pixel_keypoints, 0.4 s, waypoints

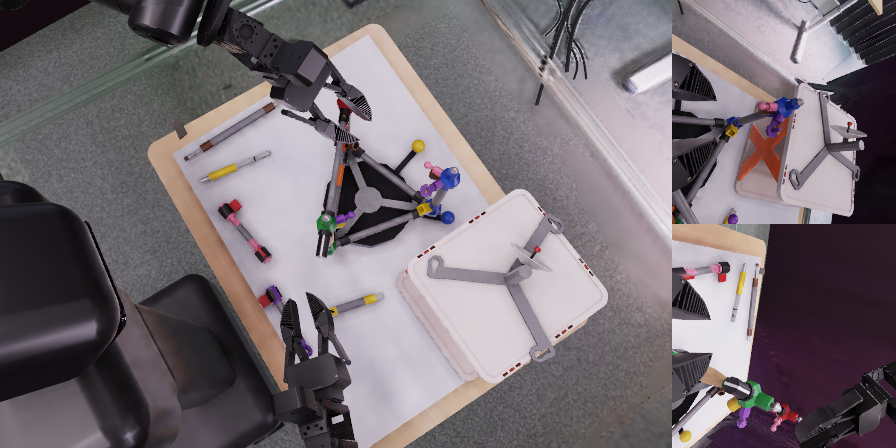R -53 127 885, -23 -85 47, 90 -37 -23, 27. L 32 -154 871, 71 44 54, -53 85 0, 32. Camera 1102, 0 -25 -97

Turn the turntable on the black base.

R483729500453627501481611499 L500293490542390488563342493
